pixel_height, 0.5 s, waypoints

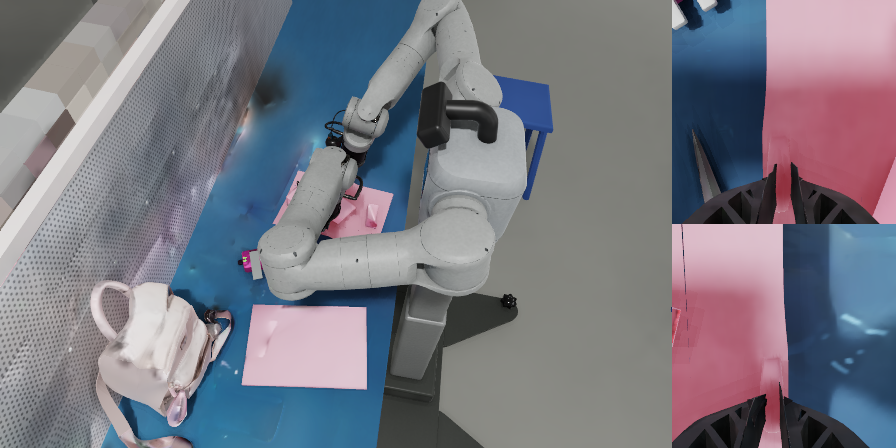R 24 1078 929, -19 98 7, 31 -1 95, 9. L -38 1079 746, -10 99 4, 29 0 96, 9. Camera 1174, 0 82 58, 100 0 0

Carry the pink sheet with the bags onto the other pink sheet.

R327233094500483499491 L311296095500484500491
